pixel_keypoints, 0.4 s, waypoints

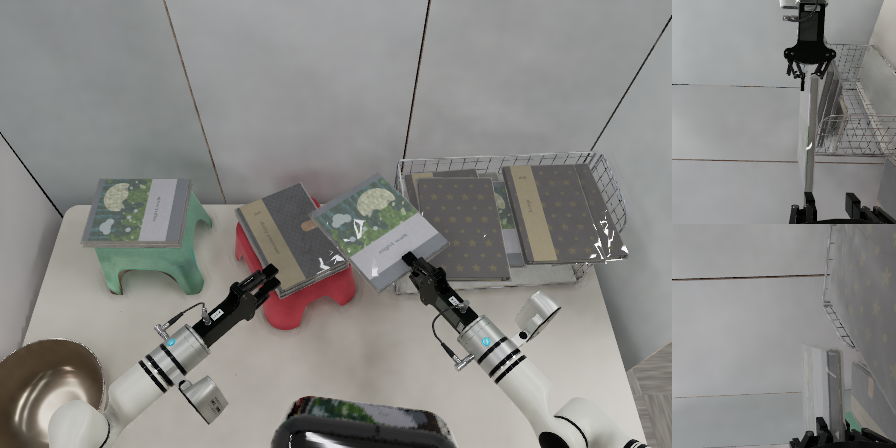R 117 62 863, -60 -67 43, 0 54 84, 12. L -104 87 847, 70 -59 39, -1 55 84, 35. Camera 1048, 0 -54 -84

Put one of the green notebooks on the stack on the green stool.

R597637505543554507542563495 L372660500435594498432572502
